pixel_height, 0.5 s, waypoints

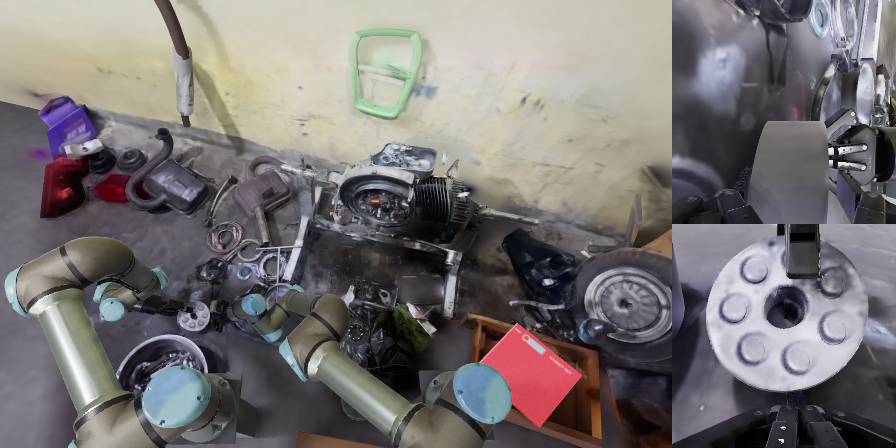R -491 1532 482, -71 71 6, 8 0 100, 0. L -569 1474 490, 80 60 -3, 60 -80 -4, 68. Camera 1547, 0 85 52, 100 0 0

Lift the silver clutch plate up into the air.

R212319015500500500499 L188314069498503496489
